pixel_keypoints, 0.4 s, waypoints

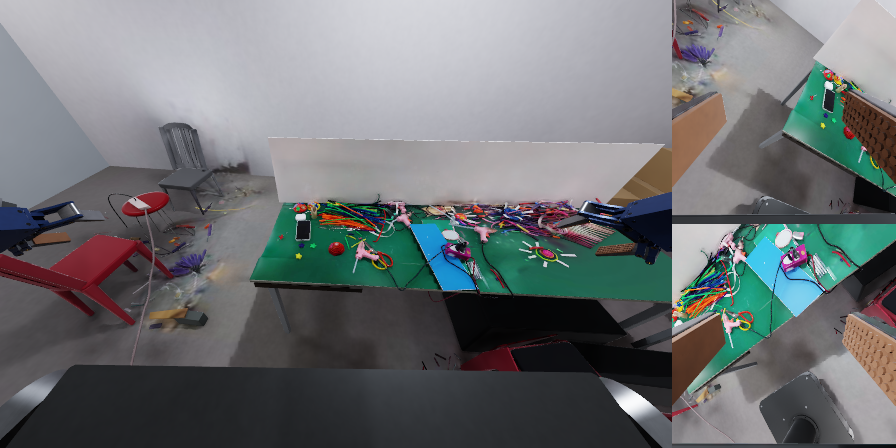R 505 29 445, -2 24 97, 75 65 -15, 75. L -525 6 448, 0 -5 100, 86 -52 -2, 75. Base. Camera 822, 1 -74 -68

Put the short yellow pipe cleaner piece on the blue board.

L160512500270486500232522500 B520498504
